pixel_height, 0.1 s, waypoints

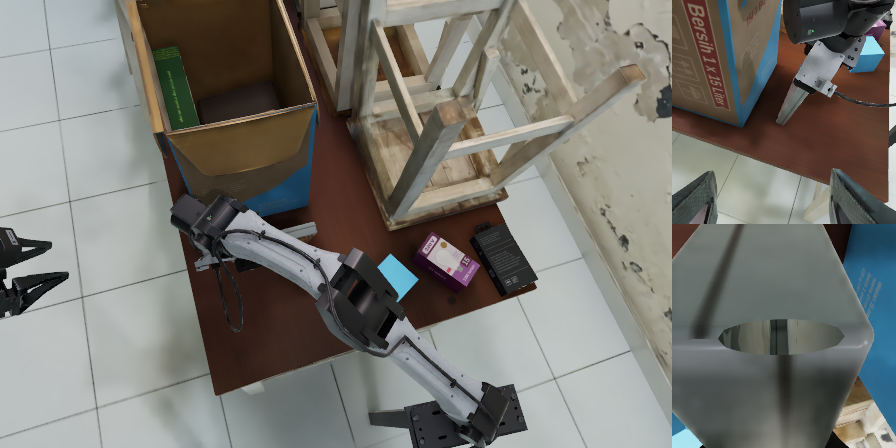R -59 900 327, 27 90 33, -29 -25 92, 22. L -363 719 218, 71 51 49, 61 -8 -79, 58. Camera 1075, 9 92 38, 100 -10 0

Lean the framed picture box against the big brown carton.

R262242168500500502478 L049262357501500500501
